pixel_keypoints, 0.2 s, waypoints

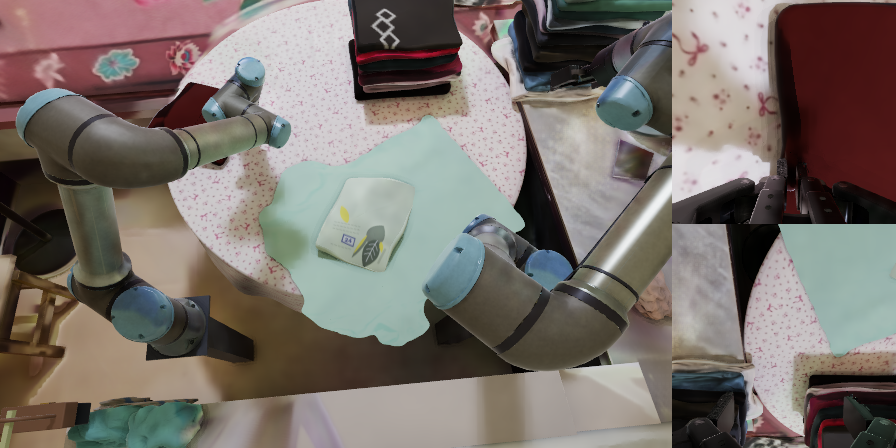R 516 -304 850, -2 -7 100, -100 8 -2, 87. L -313 -320 1271, -32 21 92, -84 -51 -17, 9. Camera 1082, -2 -39 -92

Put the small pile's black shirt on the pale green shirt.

R774266500759291500709296500 L401307458397337464403341461
